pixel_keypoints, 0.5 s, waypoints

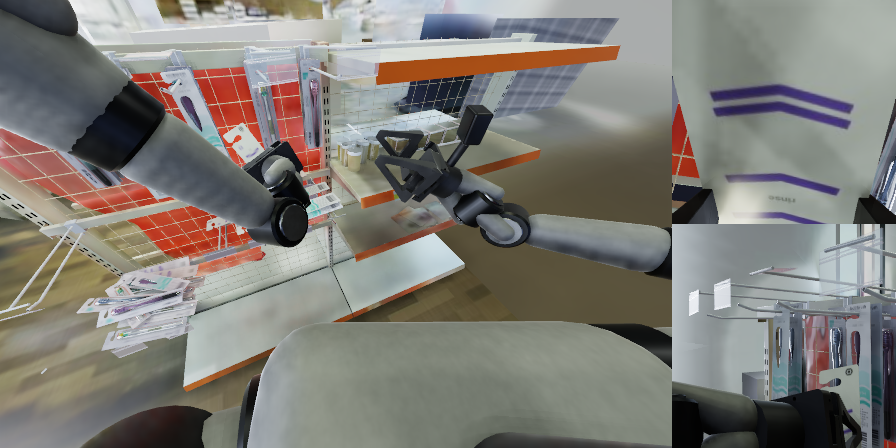R 77 -123 325, -90 -39 -20, 16 -71 69, 89. L -168 -137 451, -59 -38 72, -70 68 -22, 45. Base. Camera 1222, 0 -69 -72

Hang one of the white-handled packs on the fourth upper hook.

R605435500547412500547367500 L458446474430403453456391442 B500500500
